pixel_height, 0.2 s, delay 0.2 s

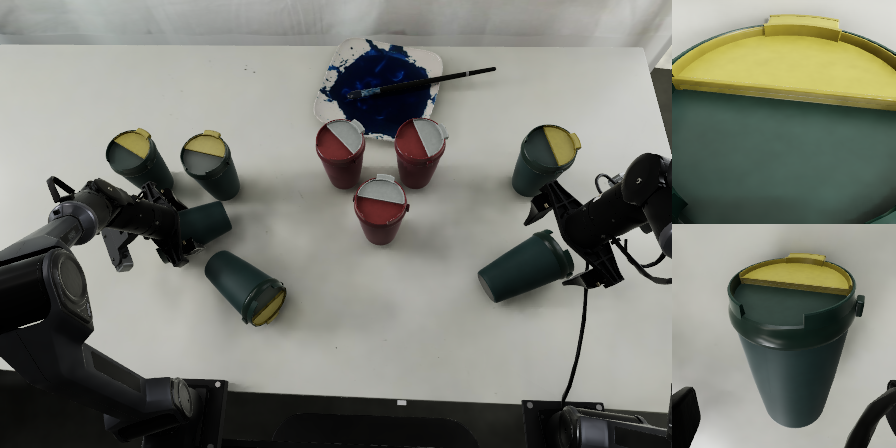R 275 723 251, -23 97 0, 42 10 -90, 99. L -343 803 335, 24 95 21, -45 -8 89, 78. Camera 843, -8 92 39, 100 8 0

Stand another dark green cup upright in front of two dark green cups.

R553249120500500500501 L172231069514509518482
